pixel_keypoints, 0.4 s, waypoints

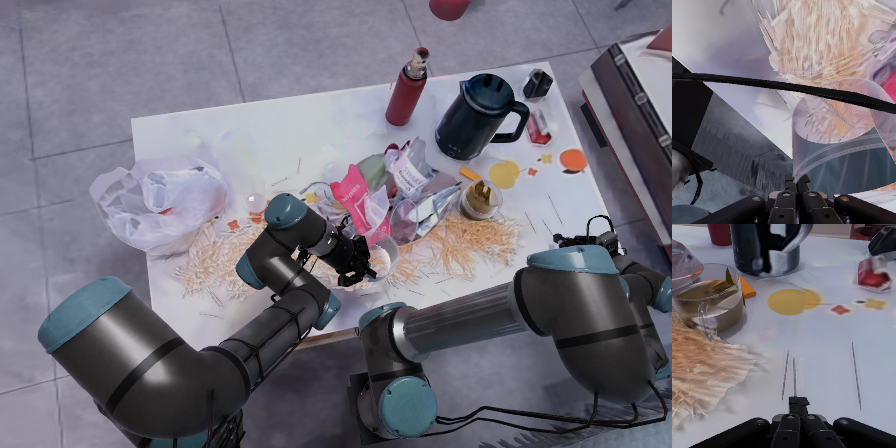R 607 41 1291, -38 -38 84, 89 -40 22, 1. L 81 118 1121, 61 47 64, 33 -88 33, 4. Camera 1236, 9 -32 -94

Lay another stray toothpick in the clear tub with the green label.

R731528384700512408705511406 L504542500535569499532579501
